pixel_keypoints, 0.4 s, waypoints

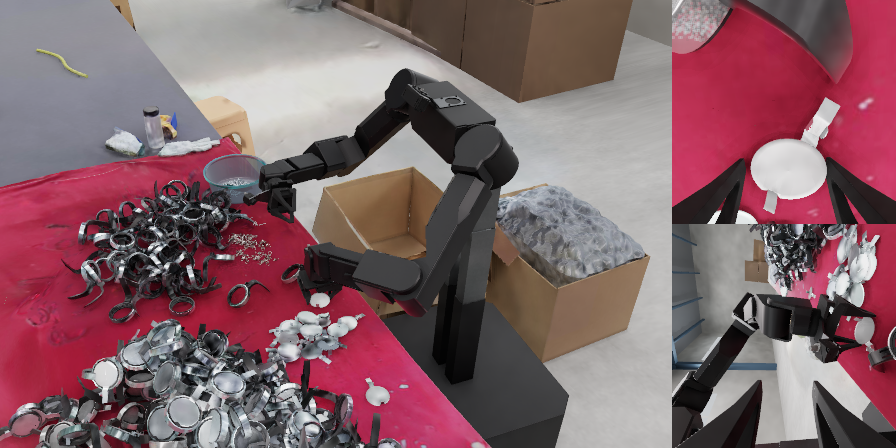R -124 -26 1886, 42 63 -65, -18 76 62, 37. L -47 202 1865, -6 72 69, 94 -19 28, 61. Camera 1233, 0 -83 -56

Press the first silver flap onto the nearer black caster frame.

R440446500457472498454499501 L485566500494606499472614502
